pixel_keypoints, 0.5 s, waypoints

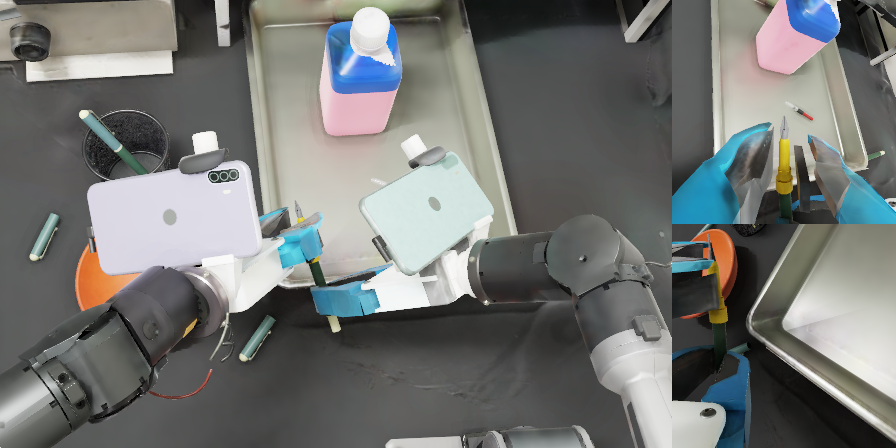R -8 76 791, -69 11 72, 65 -34 68, 9. L -38 3 772, 37 -36 86, 89 -14 -44, 6. Camera 866, 9 -36 -93

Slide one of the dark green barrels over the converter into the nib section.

R579590499485600503498588495 L418603507481532510464535506
